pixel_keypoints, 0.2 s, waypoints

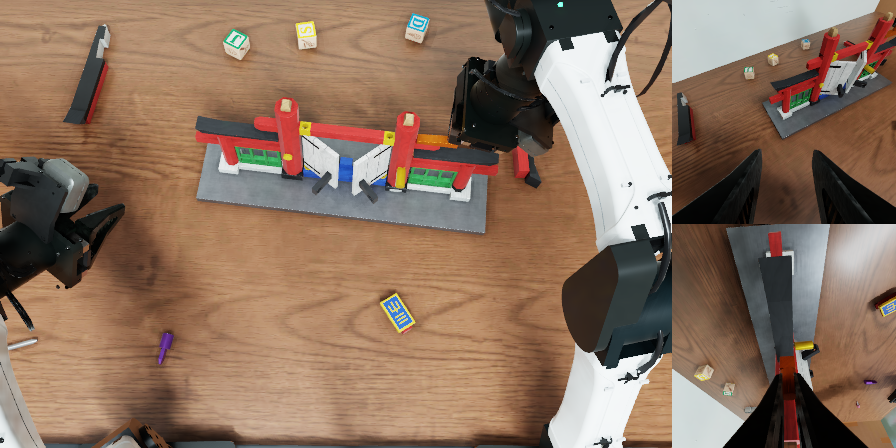R 151 -112 783, -27 29 92, -13 93 -33, 11. L -264 -23 710, 51 -49 71, 80 56 -19, 41. Camera 885, 1 -33 -94

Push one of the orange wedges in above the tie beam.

R664295502615355499614376504 L175553500287490500250448499
